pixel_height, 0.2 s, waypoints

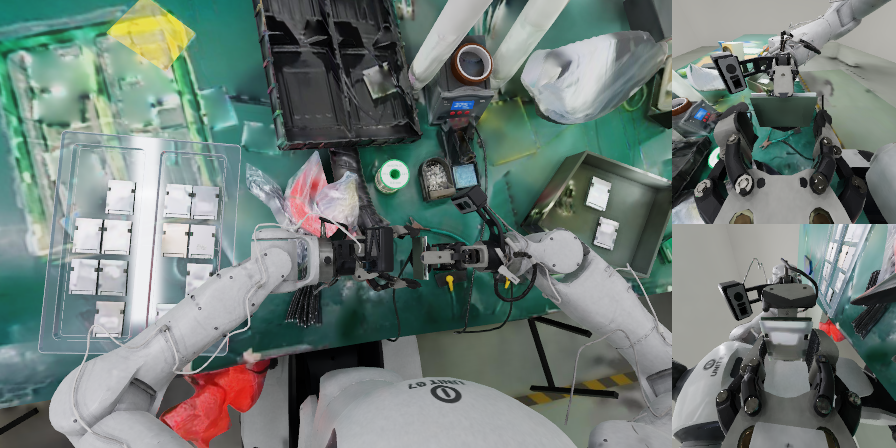R 254 705 2, -100 0 -2, 0 100 0, 57. L 248 707 2, 100 1 3, 3 0 -100, 80. Camera 970, 15 99 8, 99 -15 0

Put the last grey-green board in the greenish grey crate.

R420257265500500500483 L415258265500500499506
